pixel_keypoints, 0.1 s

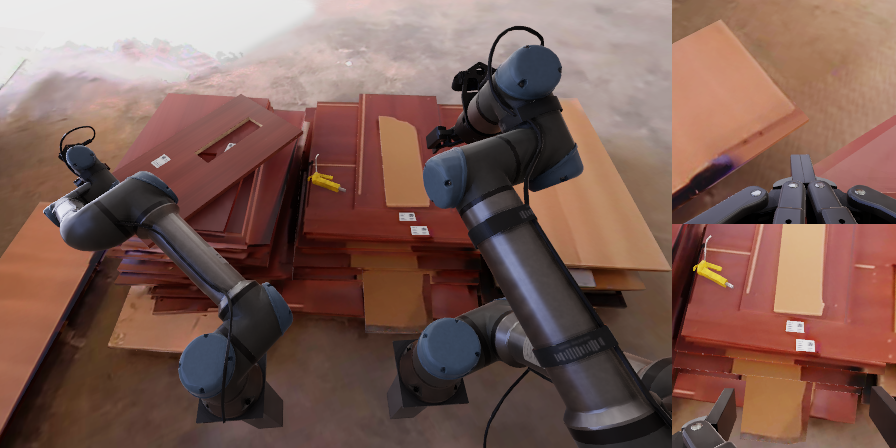R 263 -169 793, -2 12 99, 100 -9 3, 88. L -932 -170 1379, -45 12 88, 66 -62 42, 1. Camera 1201, -2 -57 -82

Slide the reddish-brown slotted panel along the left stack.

L257425498262435496260438499
